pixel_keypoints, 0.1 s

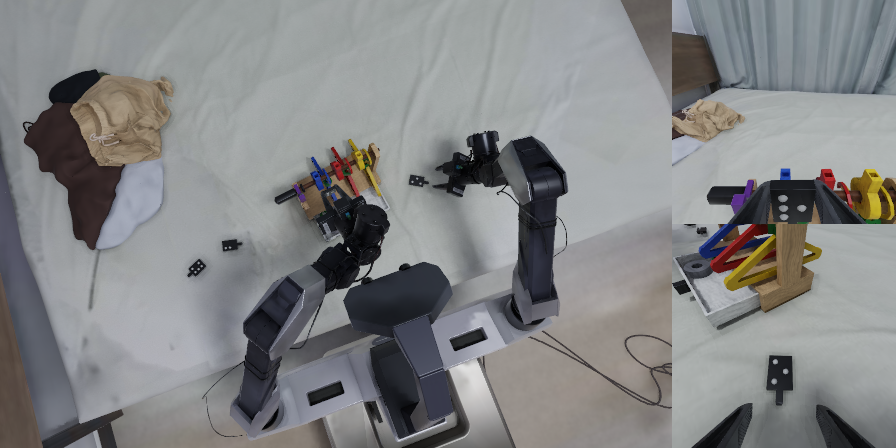R 288 -130 1273, -56 0 83, 19 -97 14, 46. L -12 -72 1040, -41 -71 57, 89 -46 6, 29. Camera 1302, 0 -15 -99

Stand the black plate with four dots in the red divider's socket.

R635425501599450500603412501 L517505502499446502491453503
